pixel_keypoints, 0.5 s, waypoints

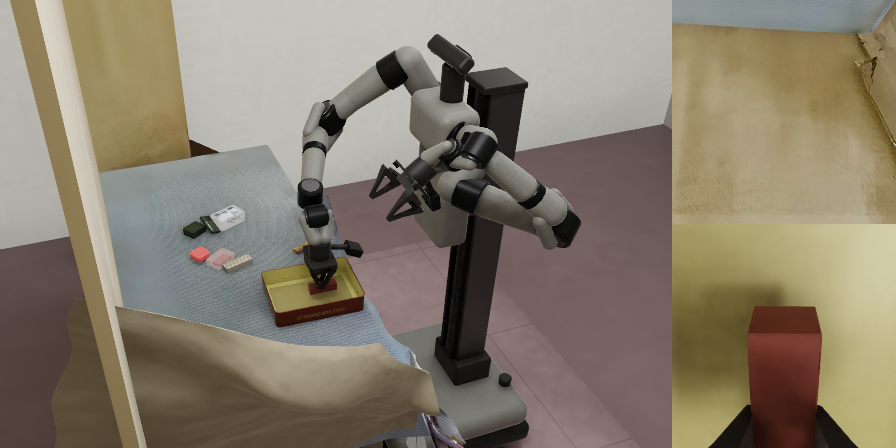R -39 152 1875, 1 83 56, 29 54 -79, 21. L 104 -42 1612, -74 66 13, 36 56 -75, 89. Camera 1233, 0 -83 -56

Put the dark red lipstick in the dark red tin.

R484544506482589509488609503 L587418500556491502538454498
